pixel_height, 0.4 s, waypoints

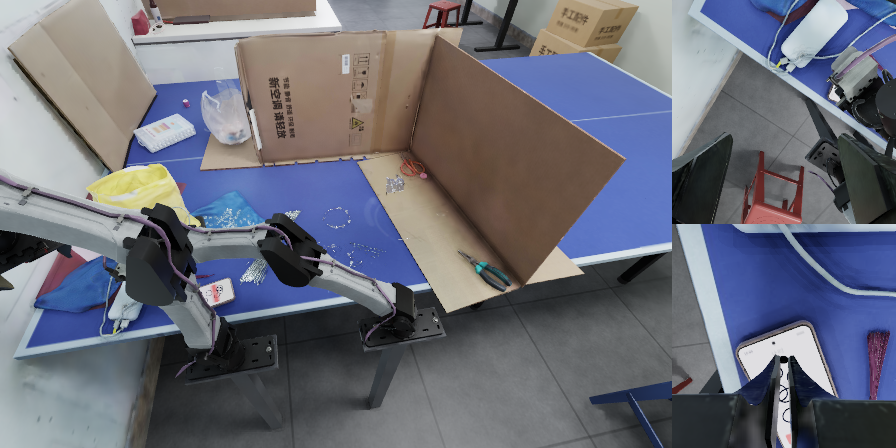R -427 749 408, -53 84 -1, -3 0 100, 7. L -526 463 315, -38 84 39, 71 -1 71, 87. Camera 793, 0 75 67, 100 0 0

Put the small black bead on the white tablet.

R177302025500500497515 L036266330
